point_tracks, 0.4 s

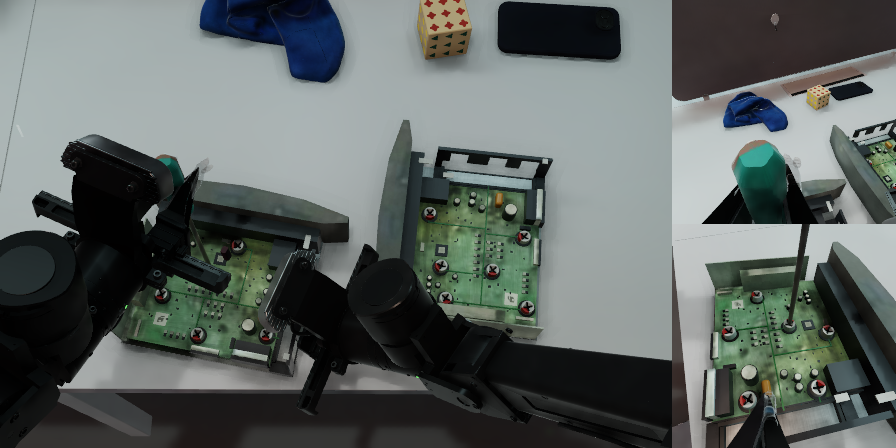R -53 95 809, -76 -9 65, 38 -86 33, 0. L -133 -38 659, 40 -71 58, 91 38 -16, 19. Camera 847, -2 -38 -93
0: (376.1, 336.4, 0.731)
1: (280.8, 324.0, 0.806)
2: (288.6, 306.6, 0.813)
10: (96.2, 286.1, 0.590)
11: (199.0, 187.3, 0.656)
12: (158.2, 170.0, 0.662)

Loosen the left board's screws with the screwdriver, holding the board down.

0: (379.4, 339.4, 0.737)
1: (287.4, 328.6, 0.815)
2: (295.2, 311.5, 0.822)
10: (140.1, 295.4, 0.590)
11: (181.3, 179.4, 0.666)
12: (158.1, 178.5, 0.667)
